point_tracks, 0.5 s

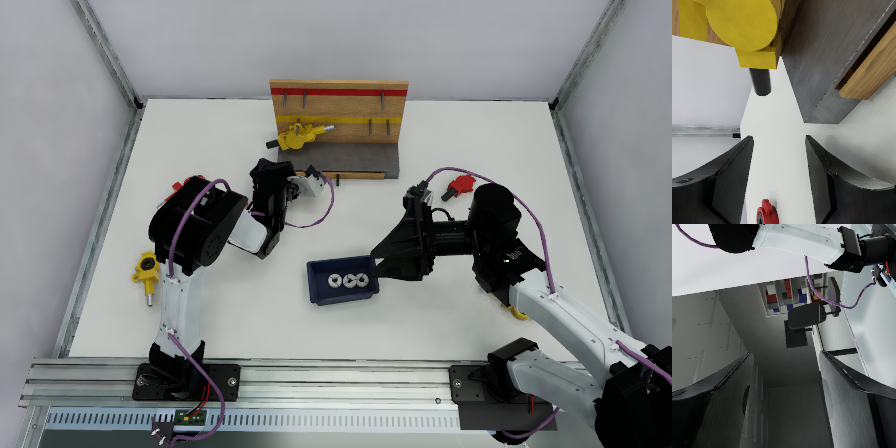R 67 57 734, -100 5 5, 7 59 80, 54. L -162 -133 1095, 4 -74 67, 35 64 68, 45. Camera 938, 0 -50 -87
0: (453.9, 256.6, 0.728)
1: (378.2, 247.1, 0.704)
2: (378.0, 271.6, 0.764)
10: (260.7, 204.1, 1.014)
11: (274.3, 178.1, 1.117)
12: (262.0, 158.4, 1.073)

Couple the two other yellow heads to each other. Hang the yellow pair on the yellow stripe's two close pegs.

0: (453.9, 256.7, 0.728)
1: (378.2, 247.2, 0.705)
2: (378.0, 271.7, 0.764)
10: (259.8, 199.7, 1.002)
11: (273.6, 171.9, 1.102)
12: (260.6, 152.5, 1.057)
